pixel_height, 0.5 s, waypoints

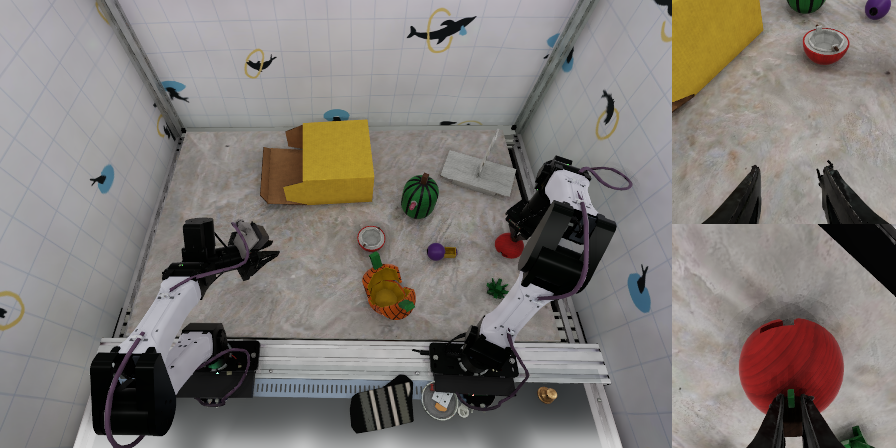R 447 871 458, -1 100 -2, 59 -1 -81, 9. L -186 815 402, 74 50 45, 52 -1 -85, 32. Camera 946, -3 87 50, 100 3 0

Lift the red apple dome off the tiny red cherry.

R490214087501488500491 L271249132500500500499
